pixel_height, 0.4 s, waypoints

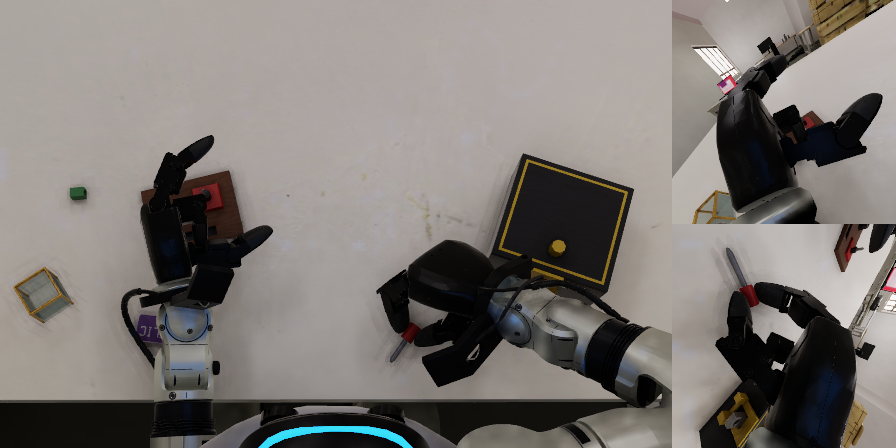R 79 854 183, -24 91 -33, -81 0 59, 13, tips 6 77 128, 4 97 125, -40 44 61. L -113 760 318, 80 1 60, 51 49 -70, 94, tips -11 -29 130, -12 -142 133, -41 -42 56. Camera 874, -1 94 34, 100 1 0

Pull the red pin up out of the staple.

R413333009501499499487t500500500i500500500 L237187114
